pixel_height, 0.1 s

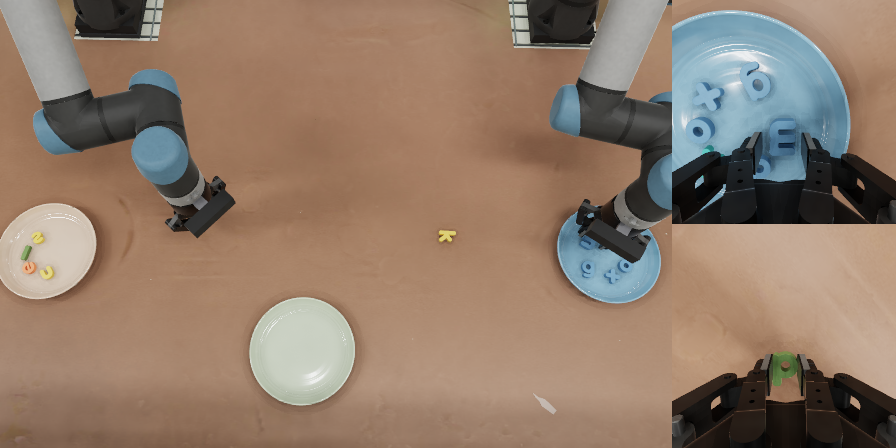R -275 1004 356, 0 100 0, -69 0 -72, 22. L 496 1019 316, 0 100 0, -81 0 59, 36. Camera 1055, -1 95 32, 100 2 0

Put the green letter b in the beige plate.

R205216056500500500479 L597236041500500500499
